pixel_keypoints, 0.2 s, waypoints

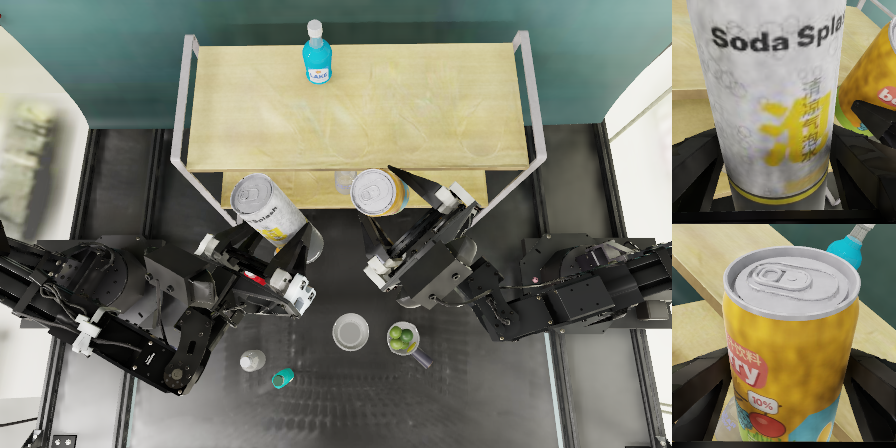R 57 -40 528, -62 -72 32, 67 -69 -26, 54. L -61 -1 523, 49 -79 37, 83 30 -47, 50. Camera 894, -2 -27 -96

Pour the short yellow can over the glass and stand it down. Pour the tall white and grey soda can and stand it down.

R618568510538483492554453506 L400650515466536528451526493
